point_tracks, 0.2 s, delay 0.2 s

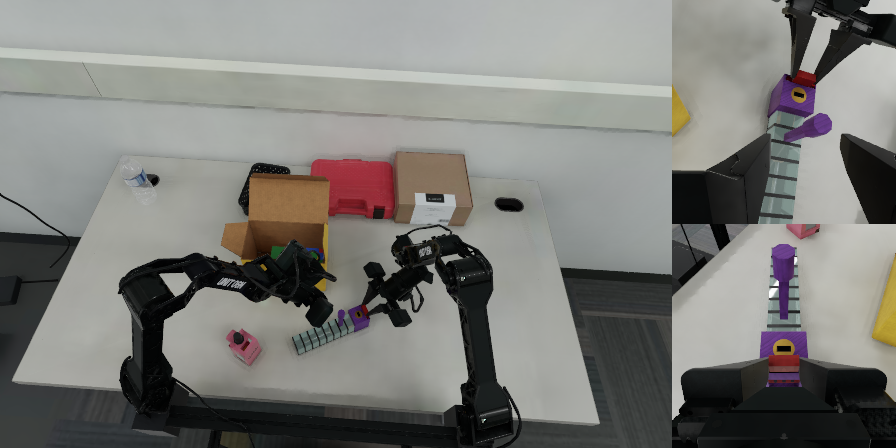R 84 230 1112, -67 62 41, -40 -77 50, 26. L -30 191 1023, 62 35 70, 51 49 -70, 41. Camera 1136, 2 -55 -84
0: (399.3, 284.0, 1.062)
1: (370.8, 316.0, 1.101)
2: (363.4, 301.4, 1.123)
10: (290.4, 288.9, 0.939)
11: (330.0, 308.2, 1.002)
12: (318.0, 293.1, 1.044)

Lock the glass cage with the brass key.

0: (399.3, 284.4, 1.061)
1: (372.2, 319.1, 1.096)
2: (362.2, 299.3, 1.127)
10: (290.4, 288.9, 0.939)
11: (330.0, 308.3, 1.002)
12: (317.8, 293.0, 1.045)
